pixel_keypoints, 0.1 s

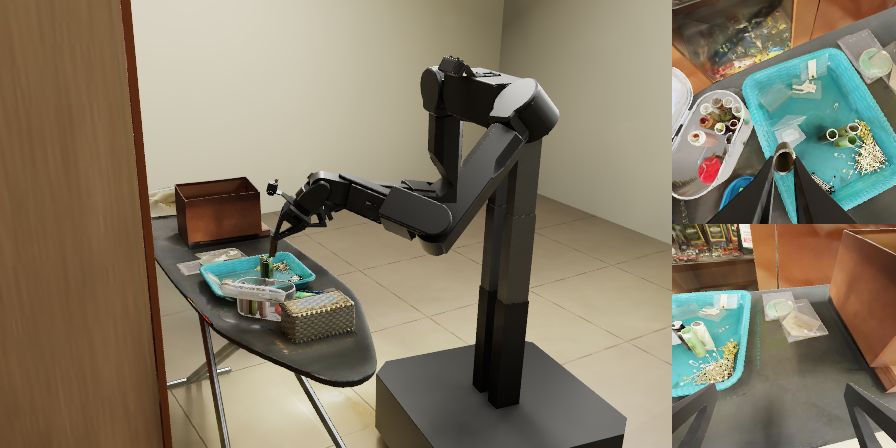R -113 -16 2132, -88 44 -16, -32 -31 90, 99. L -146 27 1849, -65 72 25, -4 -36 93, 15. Camera 823, 0 -94 -34

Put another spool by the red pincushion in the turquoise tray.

L474464517446510519444516523
